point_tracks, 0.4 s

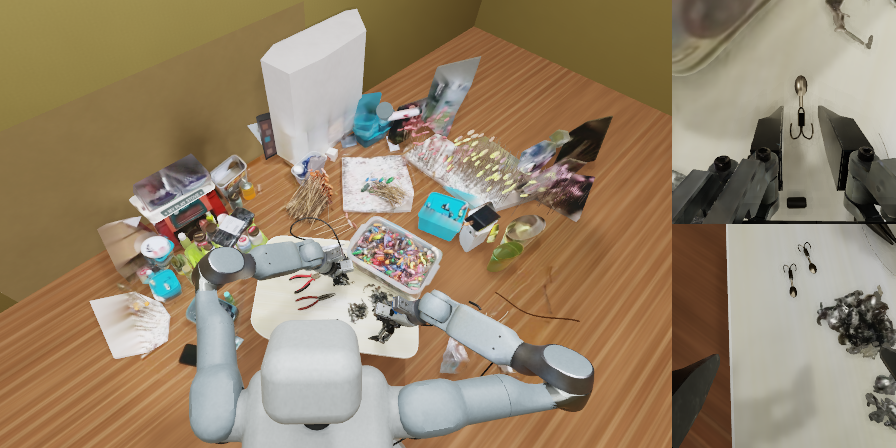R 120 352 1306, -58 36 73, 19 -81 56, 101. L 47 229 1486, 46 43 78, 20 80 -56, 23. Camera 1370, 0 -57 -82
0: (394.0, 318.5, 1.219)
1: (367.7, 341.6, 1.273)
2: (372.6, 308.6, 1.340)
10: (333.9, 271.4, 1.392)
11: (349.1, 286.2, 1.474)
12: (346.8, 276.7, 1.498)

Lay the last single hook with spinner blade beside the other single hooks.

0: (393.9, 318.5, 1.219)
1: (367.7, 341.6, 1.273)
2: (372.6, 308.5, 1.340)
10: (334.1, 273.1, 1.402)
11: (349.1, 287.2, 1.484)
12: (347.0, 278.6, 1.506)
